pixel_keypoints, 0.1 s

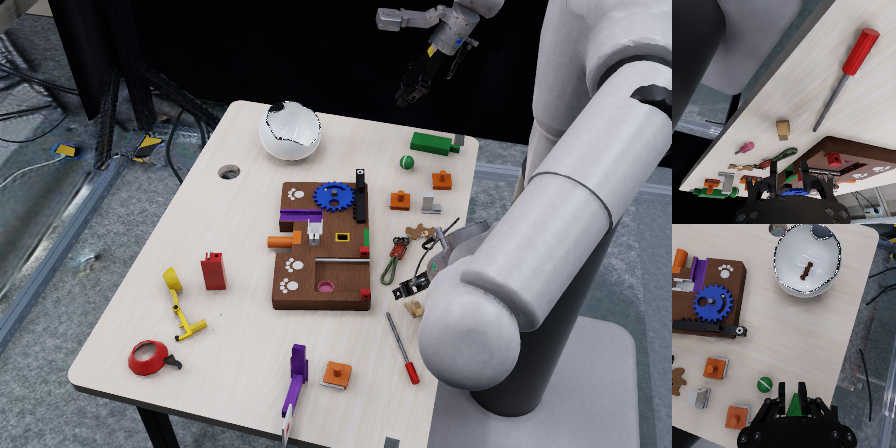R 138 -261 1401, -50 64 59, -11 -72 69, 16. L 136 109 1159, -21 27 94, -91 29 -28, 29. Camera 984, 0 -69 -72

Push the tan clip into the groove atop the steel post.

R600244500568319501565305498 L611584497574610497596598496
